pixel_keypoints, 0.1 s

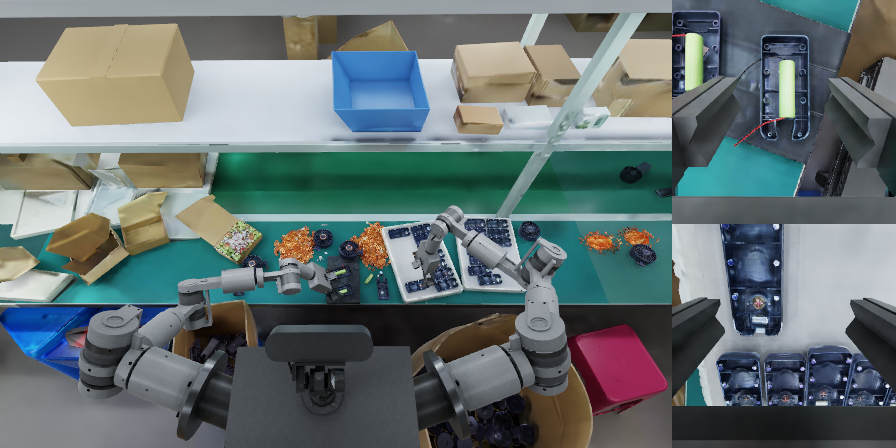R 337 204 1491, 1 55 84, -25 -81 53, 74. L 5 250 1468, 45 36 82, 32 79 -52, 56. Camera 1439, -1 -54 -84

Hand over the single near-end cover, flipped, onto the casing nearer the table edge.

R588557502587592504579565500 L487584500504610498498580502
